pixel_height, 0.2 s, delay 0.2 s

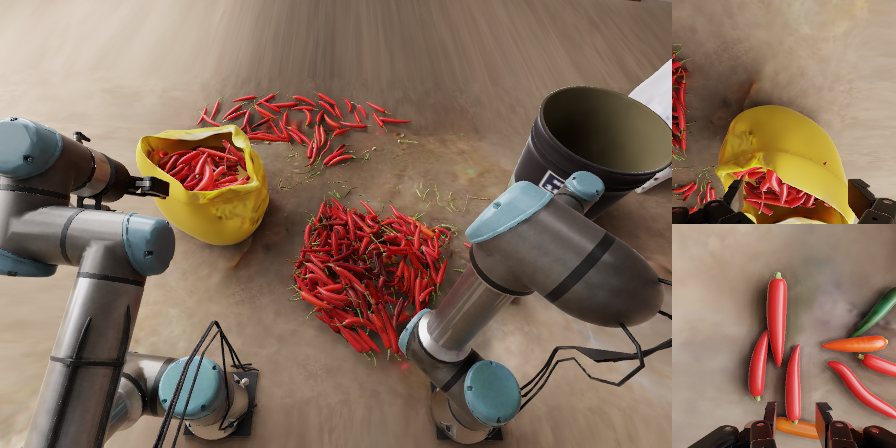R 584 954 559, 0 100 0, -83 -1 56, 36. L -374 609 484, 0 88 48, -100 0 1, 87. Camera 1031, 2 83 56, 100 -3 0

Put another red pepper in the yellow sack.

R517263019500498500499
